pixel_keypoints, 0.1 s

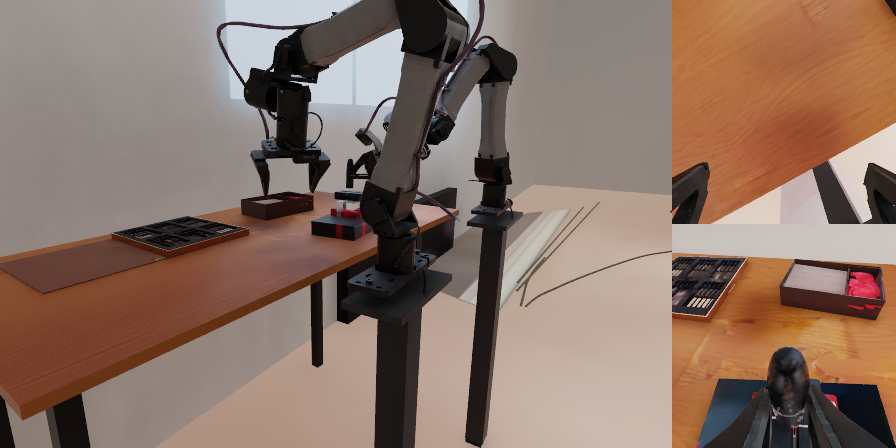R 45 -129 1085, -84 31 45, 41 -21 89, 19. L -93 -72 836, -9 88 47, 93 -9 35, 89. Camera 287, 0 -97 -24

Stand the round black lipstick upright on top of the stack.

R560401502516430506521427500 L456357500481443501426448499
